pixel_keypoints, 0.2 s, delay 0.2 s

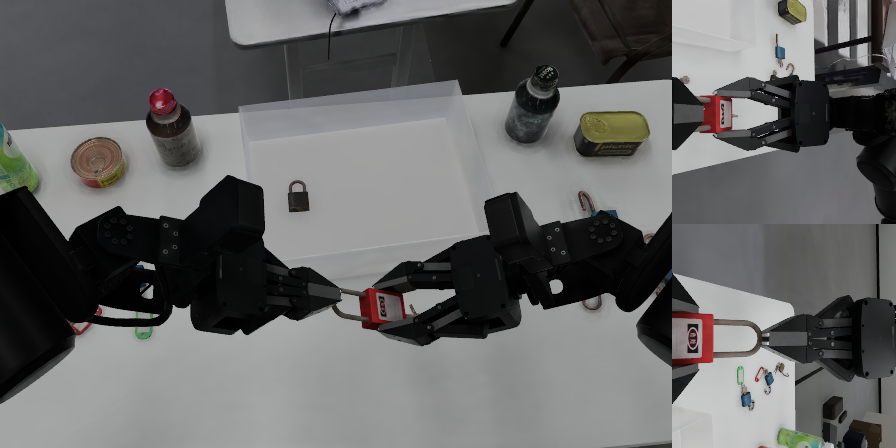R 57 86 678, -89 28 35, -8 -87 48, 38. L -14 70 638, 83 20 52, 8 88 -47, 0. Camera 870, 0 -48 -88

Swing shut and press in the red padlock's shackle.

R670582497556658500551596491 L341590509459634508459605508
